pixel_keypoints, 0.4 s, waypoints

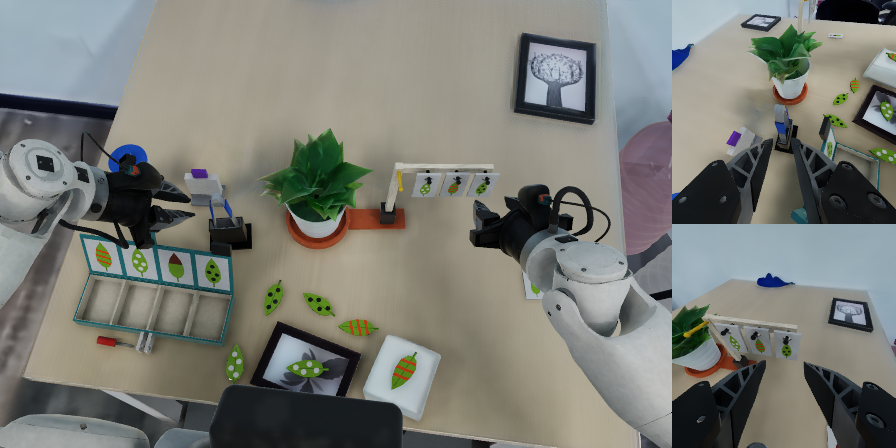R 244 -25 907, -20 -44 87, 98 -16 15, 45. L -242 -25 933, 60 11 80, 29 90 -34, 23. Camera 988, 0 -43 -90

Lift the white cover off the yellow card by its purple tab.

R696530500638481500676471500 L315347573356424569360388574
